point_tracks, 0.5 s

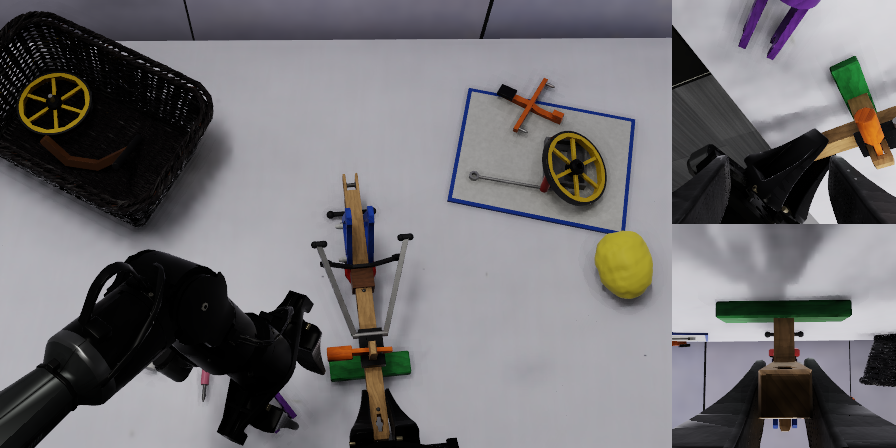R 44 193 875, -9 -59 80, -100 9 -4, 18. L -38 165 805, 37 51 78, 42 -83 35, 53. Camera 931, 0 -40 -92
0: (393.5, 502.3, 0.779)
1: (395.0, 403.1, 0.876)
2: (359.7, 406.6, 0.874)
10: (241.3, 343.5, 0.712)
11: (313.3, 359.3, 0.818)
12: (280.5, 426.7, 0.792)

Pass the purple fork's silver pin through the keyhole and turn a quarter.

0: (393.5, 502.3, 0.779)
1: (386.7, 403.9, 0.875)
2: (368.0, 405.8, 0.874)
10: (244.2, 355.9, 0.729)
11: (285.5, 361.2, 0.848)
12: (239.6, 419.1, 0.825)
